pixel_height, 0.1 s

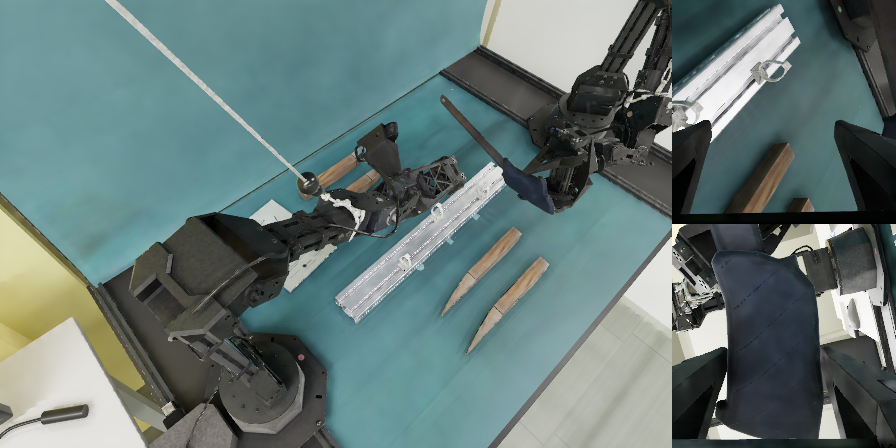R 332 586 483, -95 4 -31, 12 96 -23, 47. L 185 615 507, 58 49 65, 66 -75 -2, 64. Camera 792, 0 83 56, 100 0 0

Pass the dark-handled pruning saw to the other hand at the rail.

R527183206500500500456 L451189185499501480501
